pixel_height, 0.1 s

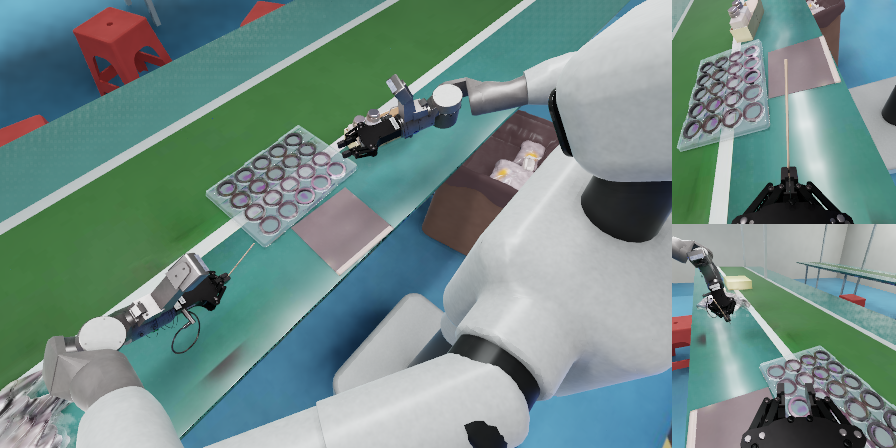R 22 623 602, -92 22 -33, -35 -5 94, 24. L -231 697 302, 51 58 64, 63 26 -73, 1. Camera 821, 0 85 53, 100 0 0

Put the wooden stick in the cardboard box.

R337170199490501515499 L250258133513486478499
